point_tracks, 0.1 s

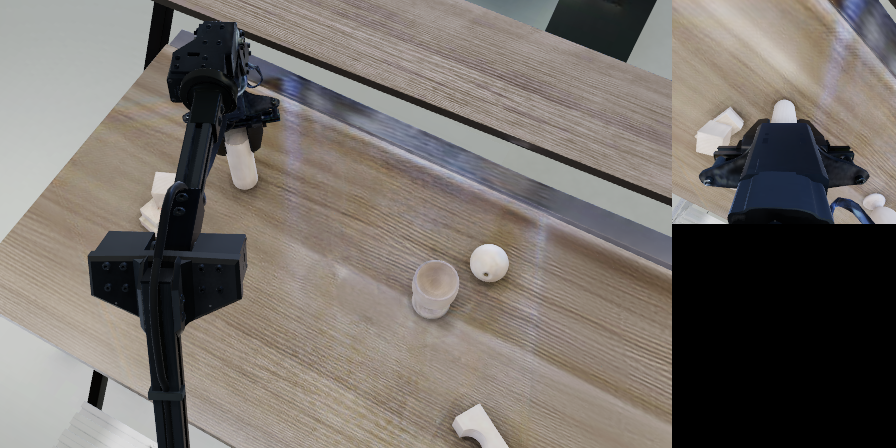R -110 -94 877, 0 48 88, 98 -18 10, 30. Camera 810, 0 -48 -88
0: (223.3, 69.0, 0.771)
1: (214.9, 142.9, 0.875)
2: (259.1, 135.3, 0.879)

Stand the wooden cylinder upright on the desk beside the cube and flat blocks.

0: (222.5, 74.7, 0.776)
1: (219.3, 145.5, 0.881)
2: (254.0, 139.5, 0.884)
